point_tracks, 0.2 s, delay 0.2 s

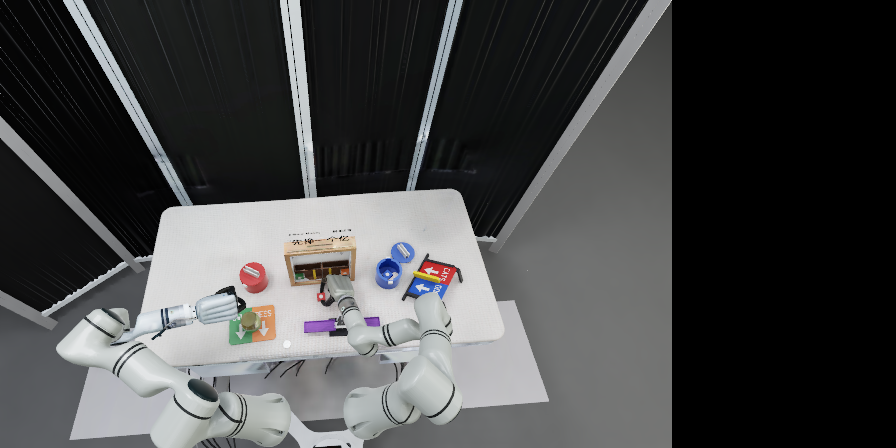R -47 248 1305, -73 45 52, -12 -83 55, 25, tips -16 97 109, -32 119 134, -29 87 77, -41 86 60, -60 81 54. L -308 220 1142, 8 3 100, 99 11 -8, 18, tips 15 96 108, 41 112 136, 36 84 80, 49 85 63, 64 81 53. Camera 1233, -1 -55 -83
0: (348.6, 283.9, 1.243)
1: (323.0, 302.9, 1.293)
2: (321.8, 290.6, 1.317)
3: (-0.016, 0.097, 0.109)
4: (-0.032, 0.119, 0.134)
5: (-0.029, 0.087, 0.077)
6: (-0.041, 0.086, 0.060)
7: (-0.060, 0.081, 0.054)
10: (217.2, 304.7, 1.022)
11: (239.0, 298.4, 1.140)
12: (226.6, 296.8, 1.143)
13: (0.015, 0.096, 0.108)
14: (0.041, 0.112, 0.136)
15: (0.036, 0.084, 0.080)
16: (0.049, 0.085, 0.063)
17: (0.064, 0.081, 0.053)

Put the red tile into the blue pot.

0: (348.8, 283.1, 1.233)
1: (322.7, 298.8, 1.290)
2: (322.2, 293.3, 1.301)
7: (-0.060, 0.081, 0.055)
10: (217.2, 304.7, 1.022)
11: (240.0, 298.5, 1.140)
12: (225.8, 296.7, 1.143)
